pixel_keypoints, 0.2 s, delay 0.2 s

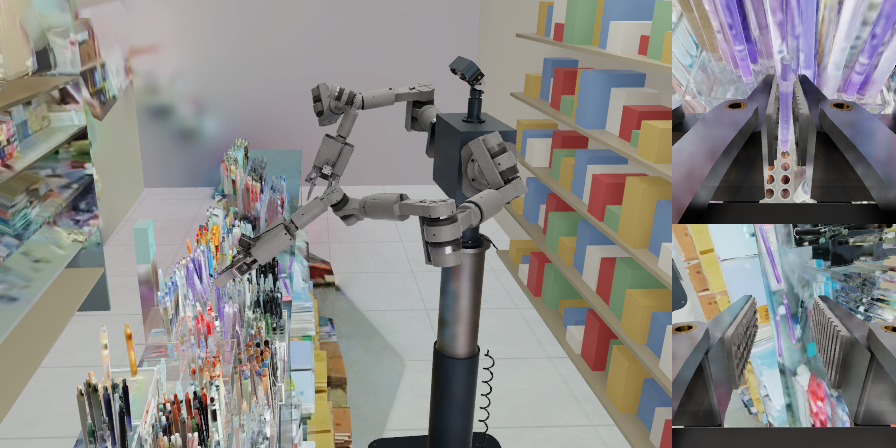R -63 -79 1979, -38 85 36, -92 -39 -3, 33. L -263 126 1484, -80 59 12, -11 -33 94, 8. Camera 912, 0 -94 -34

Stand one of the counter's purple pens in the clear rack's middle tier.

R494410499489468499471457499 L427537501387581499386586503
